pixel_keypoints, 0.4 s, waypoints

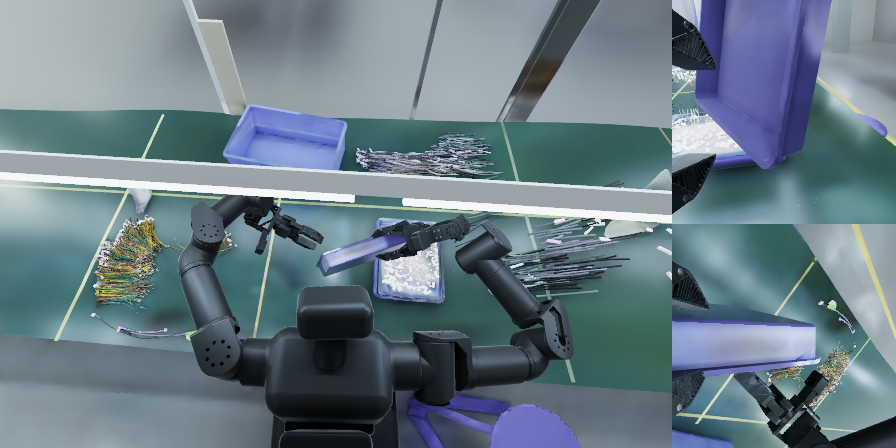R 122 62 1078, -79 25 56, -30 -95 1, 52. L -61 70 1244, 87 46 18, -36 34 87, 73. Camera 1345, -1 -49 -87

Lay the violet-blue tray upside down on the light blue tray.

R576509515543529519541514525 L448517504475547511486526493
